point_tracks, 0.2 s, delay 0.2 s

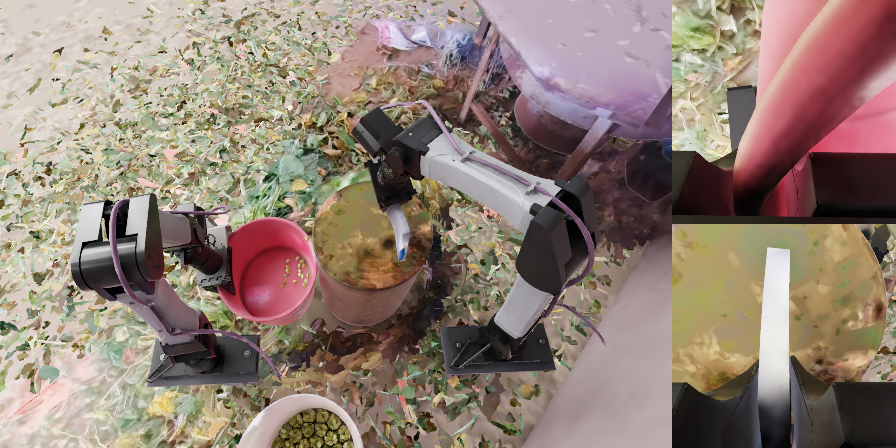R 112 -42 831, -5 17 98, 97 -24 9, 18. L -264 163 950, 25 44 86, 96 -19 -19, 13. Camera 1141, 0 -47 -88
0: (399.3, 190.5, 0.713)
1: (379.0, 206.6, 0.829)
2: (395.5, 202.6, 0.833)
10: (203.1, 273.6, 0.847)
11: (235.9, 288.6, 0.947)
12: (223.8, 290.7, 0.953)

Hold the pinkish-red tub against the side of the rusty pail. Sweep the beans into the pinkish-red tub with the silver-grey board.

0: (410.7, 186.0, 0.710)
1: (390.6, 201.0, 0.827)
2: (399.2, 198.7, 0.830)
10: (203.0, 273.6, 0.847)
11: (233.4, 289.0, 0.948)
12: (226.1, 290.2, 0.952)
